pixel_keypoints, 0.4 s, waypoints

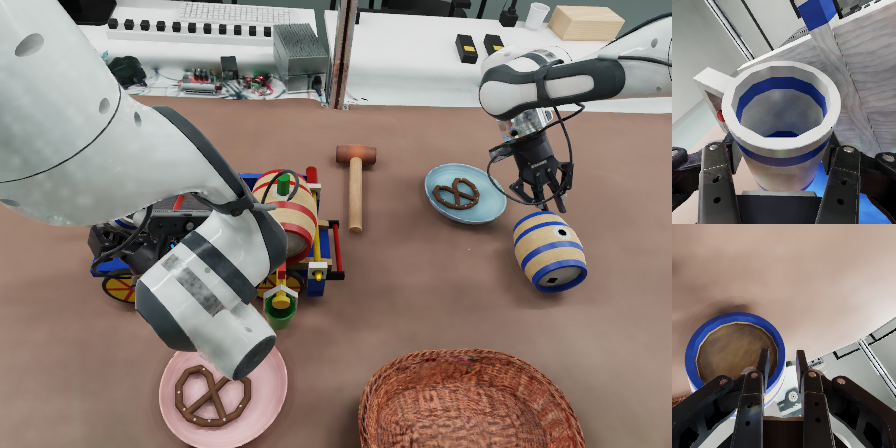R 471 -30 960, 41 90 12, 91 -41 -7, 26. L -348 -2 713, -73 -47 50, 59 -5 81, 56. Camera 745, 10 -66 -75

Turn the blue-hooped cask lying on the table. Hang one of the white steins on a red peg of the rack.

R688387501698469501716459502 L325556521297499497276501544
